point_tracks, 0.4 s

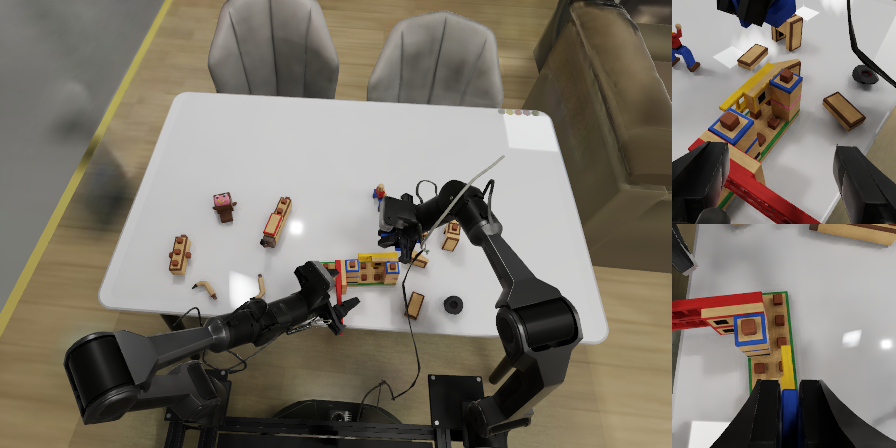R 108 30 895, -56 37 75, 10 -86 50, 8. L 15 137 866, 69 -18 70, 56 74 -37, 58. Camera 960, 0 -51 -86
0: (423.8, 217.0, 0.805)
1: (384.6, 243.2, 0.888)
2: (385.0, 232.3, 0.902)
10: (300.4, 306.1, 0.782)
11: (353.4, 303.1, 0.851)
12: (332.7, 274.0, 0.881)

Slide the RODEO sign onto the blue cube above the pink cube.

0: (423.6, 233.8, 0.830)
1: (379.3, 258.0, 0.897)
2: (378.6, 250.0, 0.908)
10: (300.6, 306.1, 0.782)
11: (353.9, 303.1, 0.851)
12: (332.8, 273.5, 0.880)
